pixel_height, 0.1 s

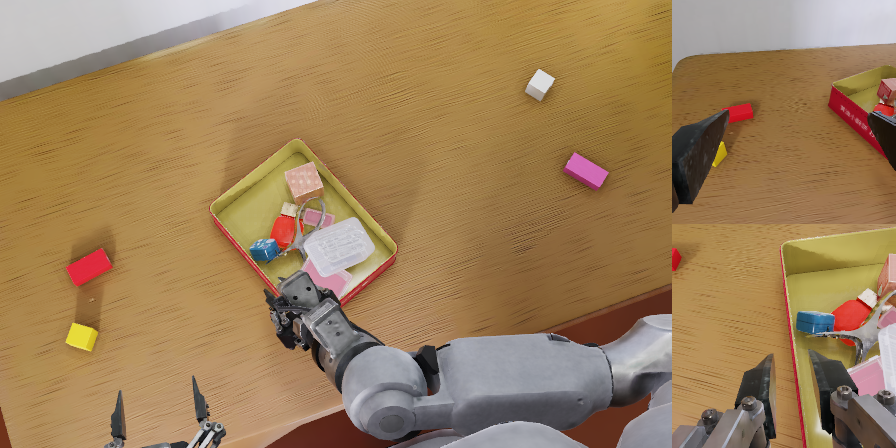R -84 1195 266, -47 69 55, 76 0 65, 24. L -218 1085 118, -20 29 94, 98 1 20, 88. Camera 1290, 0 96 29, 100 0 0

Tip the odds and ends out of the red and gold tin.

R274287086500500500499
